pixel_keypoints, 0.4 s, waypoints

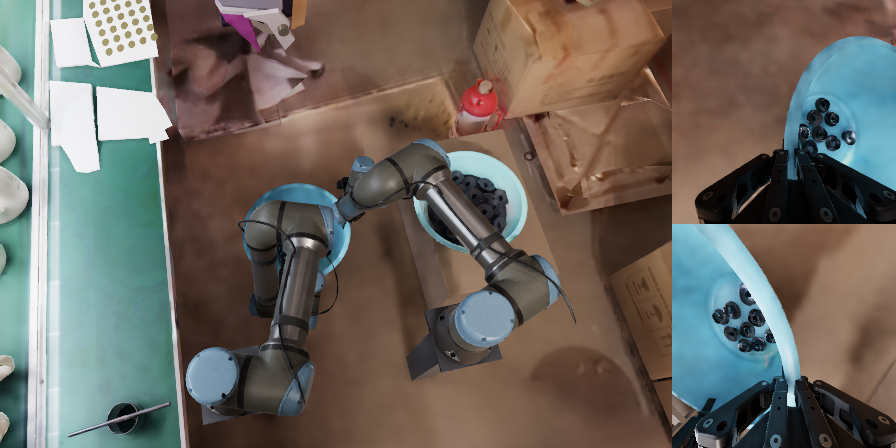R 35 5 1959, -20 68 70, 94 -7 34, 8. L -150 214 1869, -27 11 96, -3 -99 11, 10. Camera 2011, 0 -38 -92

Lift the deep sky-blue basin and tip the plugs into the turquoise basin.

R517460474508493476511493474 L468577473460573474461581475
